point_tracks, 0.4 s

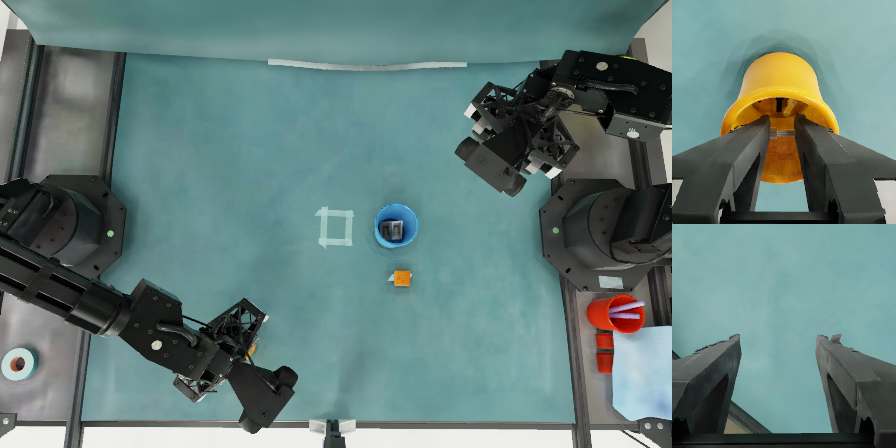R 254 -112 674, 0 23 97, -76 -64 15, 40. L -166 194 701, -3 21 98, -62 76 -18, 12. Camera 788, 1 -21 -98
0: (534.6, 115.3, 0.558)
1: (516.0, 163.7, 0.670)
2: (484.3, 139.8, 0.679)
10: (214.6, 349.3, 0.584)
11: (226.1, 352.6, 0.698)
12: (239.5, 336.3, 0.704)

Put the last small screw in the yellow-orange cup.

0: (534.7, 115.3, 0.558)
1: (516.0, 163.7, 0.670)
2: (484.3, 139.8, 0.679)
10: (215.9, 348.9, 0.583)
11: (223.4, 355.2, 0.696)
12: (243.3, 331.5, 0.705)
